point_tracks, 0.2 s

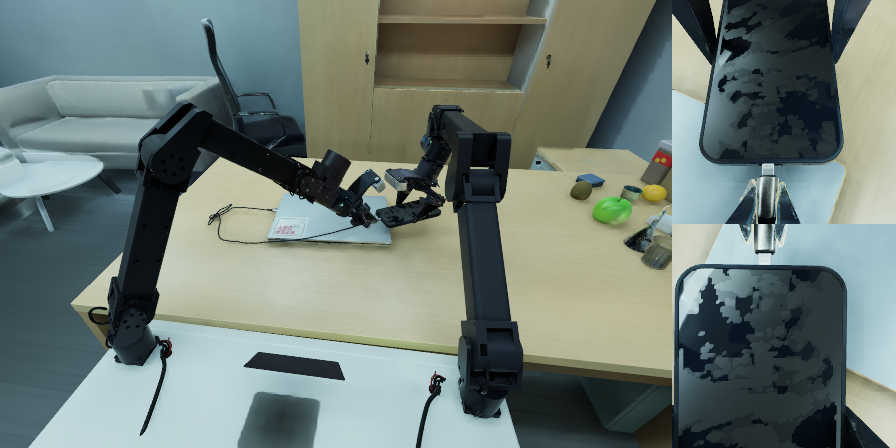R 189 -35 836, -36 83 42, -37 -54 76, 81. L 93 -13 808, 73 34 59, 37 54 -76, 10. Camera 532, 0 -81 -59
0: (429.5, 169.5, 0.786)
1: (418.1, 220.7, 0.798)
2: (397.5, 201.4, 0.874)
10: (338.3, 200.6, 0.737)
11: (375.0, 221.9, 0.797)
12: (369.7, 215.8, 0.819)

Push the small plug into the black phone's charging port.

0: (428.5, 169.6, 0.785)
1: (412.7, 216.6, 0.812)
2: (400.5, 205.1, 0.858)
10: (340.3, 200.2, 0.738)
11: (376.0, 220.6, 0.801)
12: (372.4, 216.5, 0.816)
